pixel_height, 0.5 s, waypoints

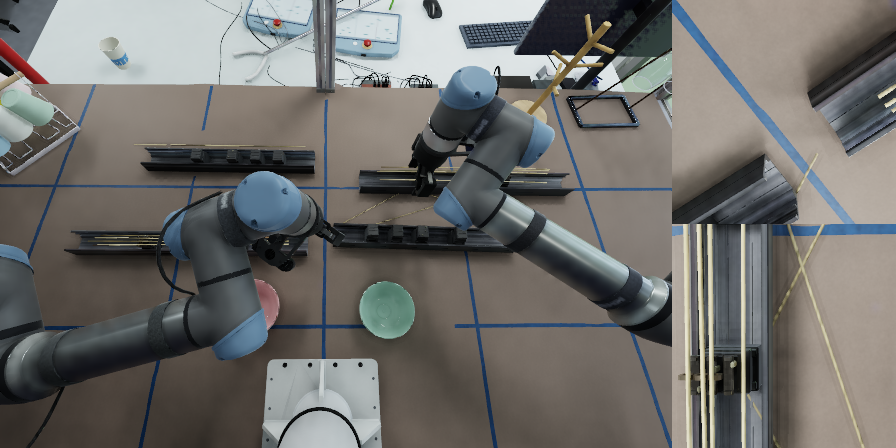R 218 681 391, -5 100 0, 0 0 -100, 80. L -29 638 251, 16 95 27, -82 -2 57, 88. Camera 808, 2 93 37, 100 -2 0

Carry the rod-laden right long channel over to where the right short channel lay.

R467166124500500495500 L345223175502490497499
